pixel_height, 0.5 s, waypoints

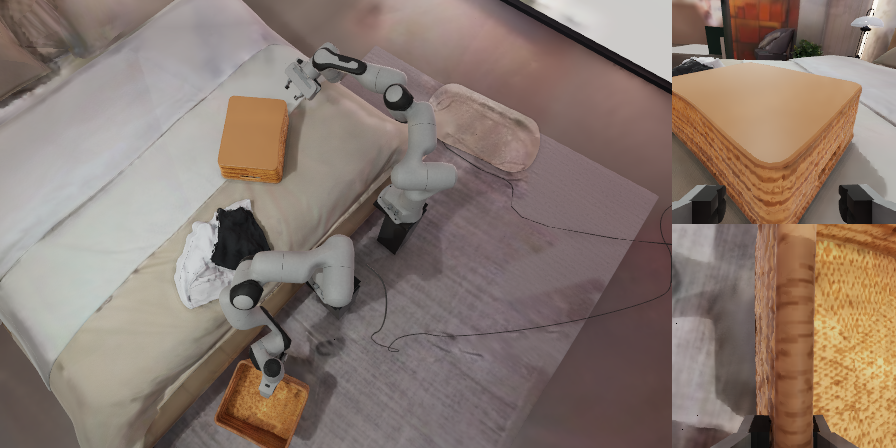R -281 1766 -85, -11 98 -14, -38 -17 -91, 13. L -215 1366 1200, -72 47 -51, -60 -7 80, 63. Camera 2010, 0 94 35, 100 0 0

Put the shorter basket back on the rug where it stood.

R282378121498500495487 L292092644500500500502
